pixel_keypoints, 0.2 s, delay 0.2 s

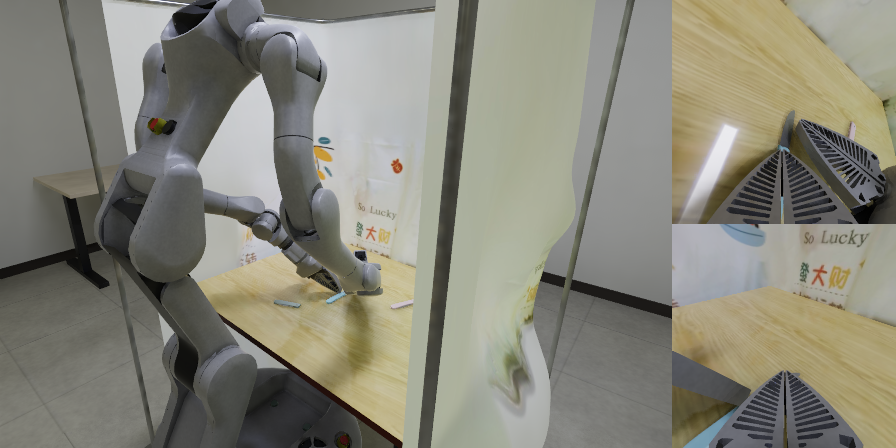R 63 210 1389, -7 20 98, 100 -3 8, 0. L 8 221 1375, 67 66 34, 70 -40 -59, 0. Camera 702, 0 -94 -34

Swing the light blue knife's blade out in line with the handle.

R523587498509590497527590499 L478563499504594499500597499
